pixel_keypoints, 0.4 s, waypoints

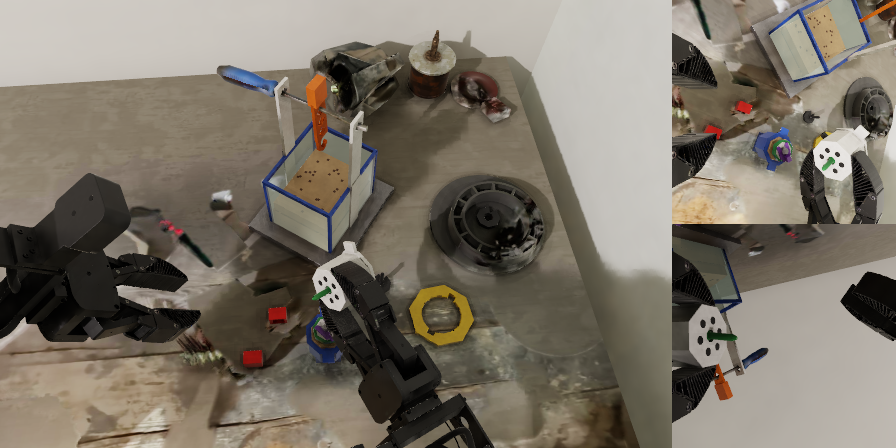R 1 72 632, -49 -76 43, 28 -61 -75, 52. L -178 87 616, 52 19 83, 44 78 -45, 40. Camera 777, 0 -50 -86

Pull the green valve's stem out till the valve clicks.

R565722500493614470508586536 L250598500353646500337580500
